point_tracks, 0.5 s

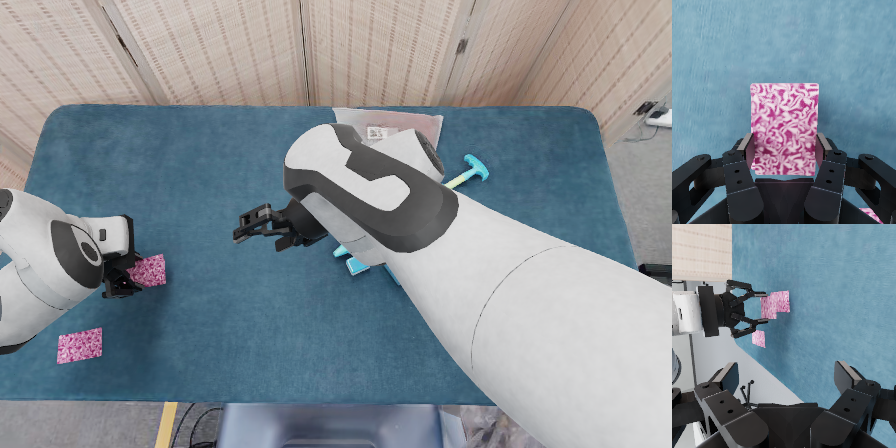R -130 30 691, -76 37 54, 63 20 75, 85. L -408 98 832, 13 35 93, 23 90 -37, 52. Camera 864, -1 -39 -92
0: (310.5, 214.6, 0.626)
1: (233.7, 235.9, 0.652)
2: (281.9, 246.4, 0.730)
10: (96.0, 255.7, 0.721)
11: (136.3, 289.3, 0.819)
12: (134.7, 255.7, 0.846)

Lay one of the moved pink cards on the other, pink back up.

0: (312.8, 216.7, 0.625)
1: (236.4, 238.9, 0.652)
2: (284.8, 248.9, 0.730)
10: (101.2, 253.9, 0.751)
11: (132.0, 279.8, 0.855)
12: (131.8, 265.2, 0.867)
